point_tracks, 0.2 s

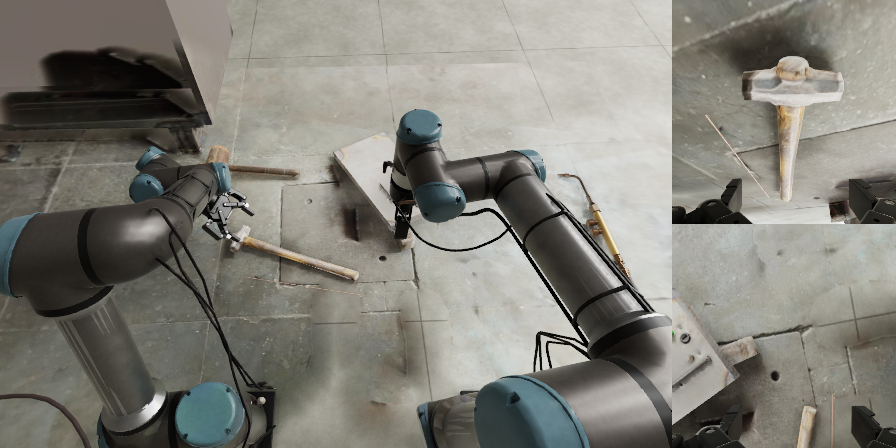R 154 -5 968, 2 53 85, -17 84 -52, 88. L -253 11 1155, 72 56 40, 34 -79 50, 88. Camera 1075, -2 -53 -84
0: (406.9, 191.5, 0.866)
1: (402.4, 203.4, 0.996)
2: (398.5, 241.1, 0.940)
10: (210.9, 203.2, 1.107)
11: (255.0, 213.0, 1.182)
12: (238.0, 243.3, 1.128)

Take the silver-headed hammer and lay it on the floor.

0: (406.8, 191.4, 0.866)
1: (402.5, 203.4, 0.996)
2: (398.5, 241.1, 0.940)
10: (207.8, 200.3, 1.099)
11: (252.3, 210.5, 1.174)
12: (235.0, 240.9, 1.120)
